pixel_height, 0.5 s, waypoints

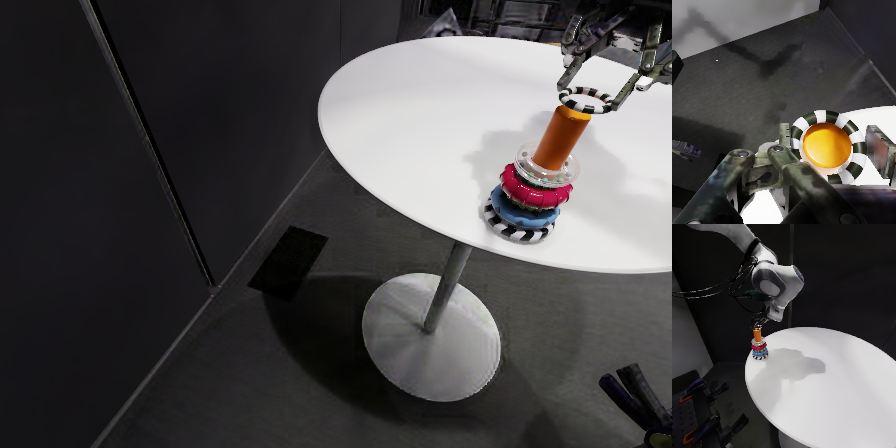R 299 198 401, -53 71 -47, -65 3 76, 59. Camera 414, 0 73 69, 100 -1 0

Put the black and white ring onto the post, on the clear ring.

R579104203502504502459
